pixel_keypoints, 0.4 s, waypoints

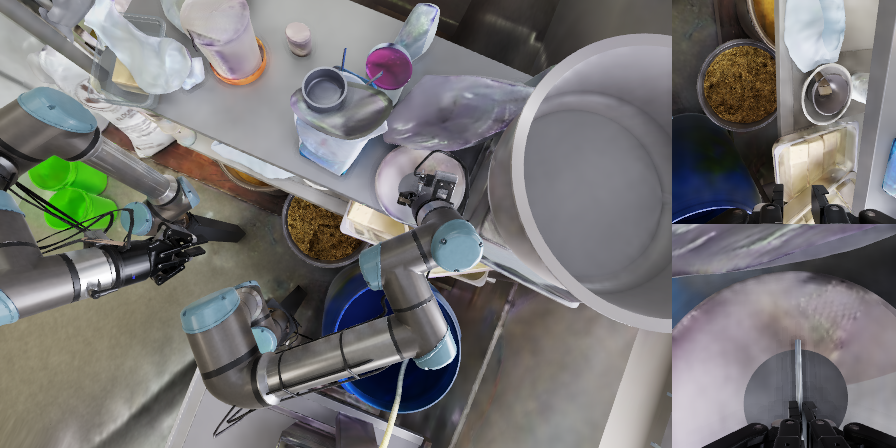R 213 -74 708, 9 -36 93, 98 21 -1, 6. L -295 46 595, 48 -16 87, 39 -85 -37, 25. Camera 1187, 0 -9 -100

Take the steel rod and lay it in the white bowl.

R593480508580456506586459506 L304555500366517498362547502
